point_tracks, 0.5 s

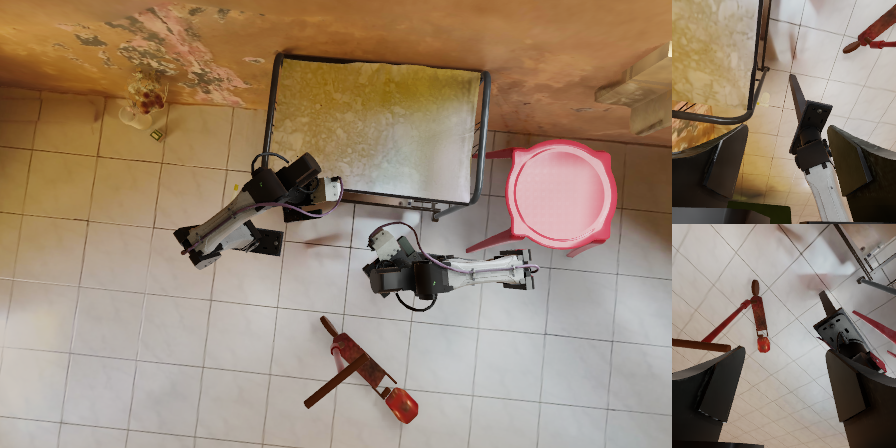R 149 128 1306, -31 -15 94, 77 -62 15, 87. L -97 -69 1293, 37 7 93, 8 99 -11, 87. Camera 1546, -2 -6 -100
0: (411.0, 283.0, 1.193)
1: (375.9, 283.7, 1.298)
2: (405.6, 258.7, 1.314)
10: (278.2, 192.3, 1.182)
11: (301.3, 218.1, 1.287)
12: (298.3, 178.9, 1.299)

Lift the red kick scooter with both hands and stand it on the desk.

0: (405.2, 307.1, 1.210)
1: (370.2, 308.8, 1.311)
2: (396.8, 280.8, 1.330)
10: (289.4, 205.5, 1.188)
11: (304.6, 236.2, 1.289)
12: (313.5, 198.0, 1.306)
